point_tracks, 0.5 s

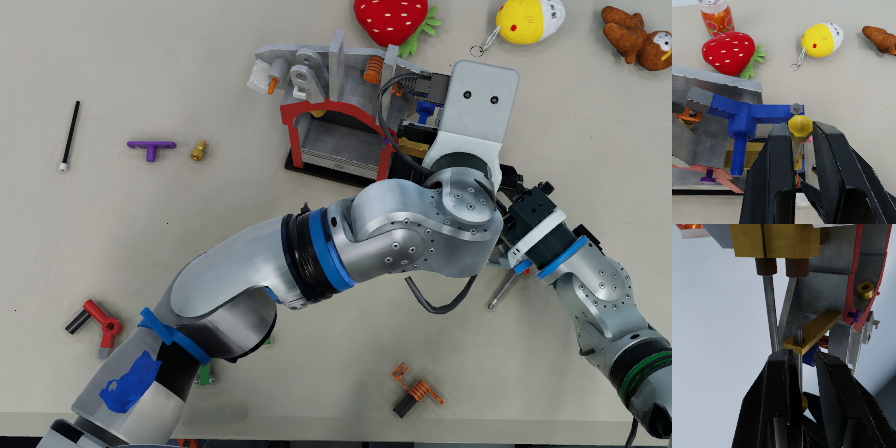R 138 -64 587, -63 -74 25, -78 57 -26, 15. L 120 -101 533, 20 -61 77, 97 22 -8, 13. Camera 663, 0 -36 -93
0: (552.6, 249.0, 0.557)
1: (480.8, 153.2, 0.591)
2: (456.6, 171.6, 0.582)
10: (459.9, 187.6, 0.441)
11: (481.0, 120.0, 0.532)
12: (446.7, 113.1, 0.534)

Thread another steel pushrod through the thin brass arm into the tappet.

0: (564.6, 254.0, 0.547)
1: (492.9, 153.8, 0.577)
2: (468.0, 172.9, 0.569)
10: (460.0, 187.8, 0.441)
11: (474.4, 118.9, 0.532)
12: (453.3, 114.6, 0.534)
